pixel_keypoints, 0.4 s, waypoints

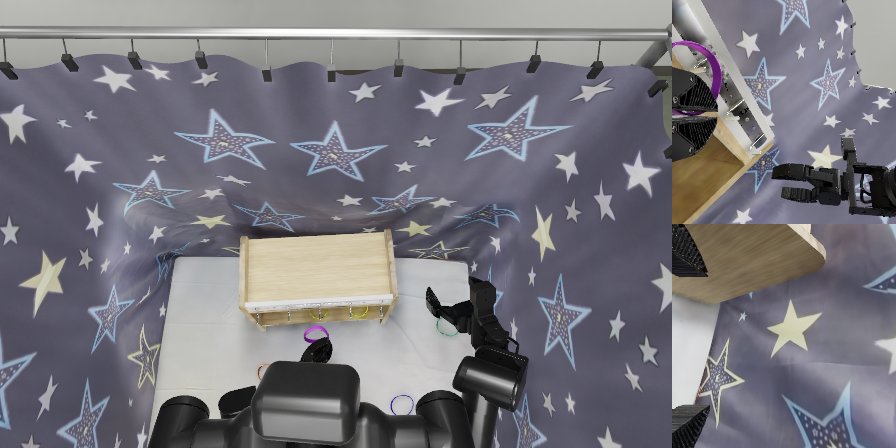R 292 154 1190, -22 -48 85, 97 -23 13, 105. L -26 311 1168, 61 -78 -14, 73 48 49, 4. Camera 1498, 0 -37 -93

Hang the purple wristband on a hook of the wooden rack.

L464715505494666504489662507
